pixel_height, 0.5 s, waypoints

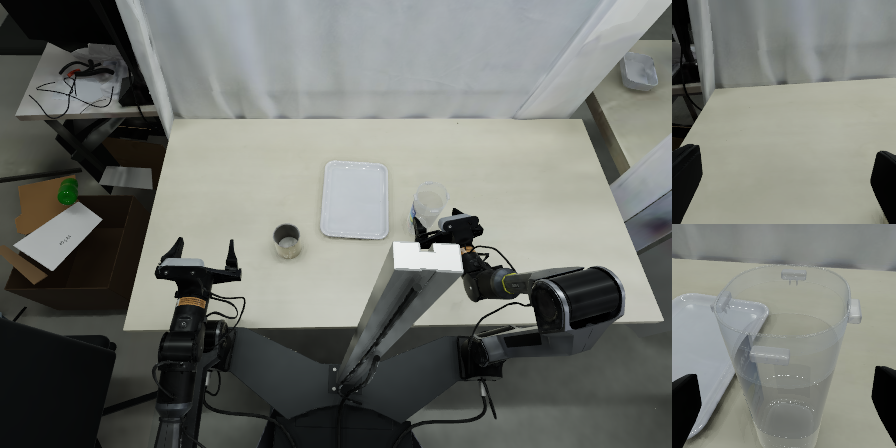R 266 791 430, -22 37 90, 97 0 24, 100. L -262 716 317, -4 20 98, 99 11 1, 100. Camera 928, 2 89 46, 100 -2 0

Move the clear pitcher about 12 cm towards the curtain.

R428206118501500500481
